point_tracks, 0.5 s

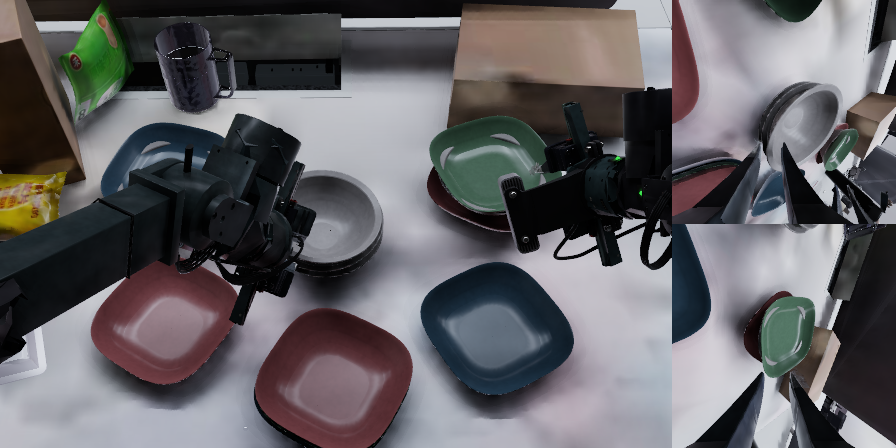R 235 -45 772, -28 -9 96, -30 -94 -17, 30. L -46 31 763, 26 16 95, 36 -93 6, 24. Camera 708, -2 -60 -80
0: (622.9, 187.1, 0.657)
1: (555.2, 204.5, 0.776)
2: (543.9, 161.7, 0.767)
10: (253.7, 236.4, 0.649)
11: (301.5, 233.4, 0.765)
12: (286.9, 271.0, 0.762)

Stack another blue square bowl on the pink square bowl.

0: (622.9, 187.2, 0.657)
1: (555.2, 204.6, 0.776)
2: (543.9, 161.8, 0.767)
10: (230.3, 217.1, 0.625)
11: (284.3, 215.2, 0.740)
12: (268.8, 254.8, 0.738)
